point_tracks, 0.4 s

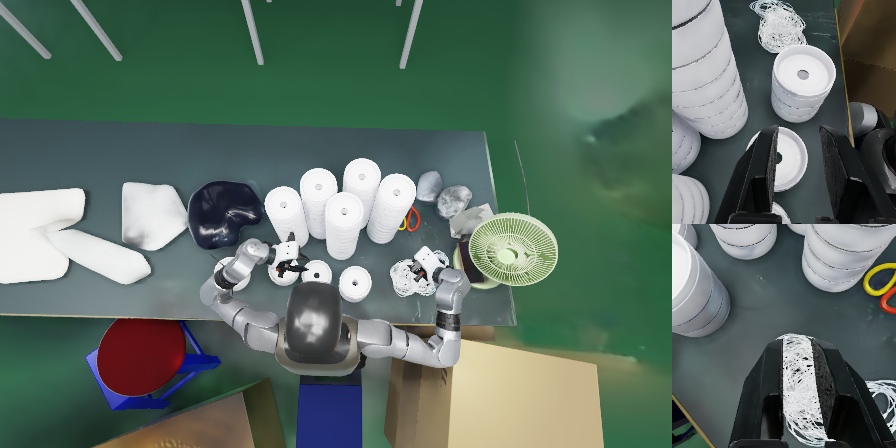R 237 127 1006, -49 -18 86, 71 -65 27, 16. L -86 118 941, 80 27 54, 0 90 -44, 25. Camera 1155, 1 -35 -94
0: (441.5, 276.9, 0.904)
1: (408.2, 268.7, 1.001)
2: (415.7, 260.7, 1.011)
10: (269.1, 255.6, 0.876)
11: (306.1, 271.9, 0.931)
12: (306.8, 257.2, 0.951)

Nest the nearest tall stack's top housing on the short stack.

0: (441.5, 276.8, 0.904)
1: (408.1, 268.7, 1.001)
2: (415.8, 260.5, 1.011)
10: (270.5, 228.9, 0.787)
11: (312.4, 247.5, 0.840)
12: (313.1, 231.1, 0.858)
